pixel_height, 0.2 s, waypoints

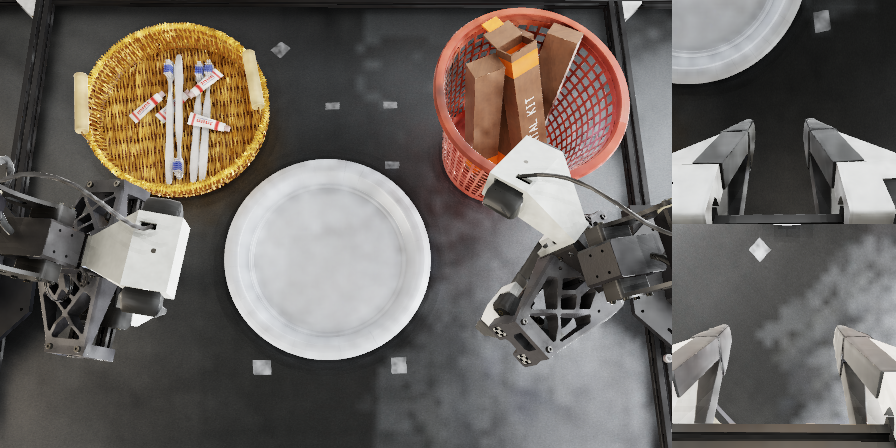R 167 617 100, -36 93 -7, 65 30 70, 57. L -166 615 111, 36 93 -6, -13 -1 -99, 27. Camera 803, 1 96 28, 100 -1 0

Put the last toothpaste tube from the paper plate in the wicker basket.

R503304186500500500501 L162304188500504499501
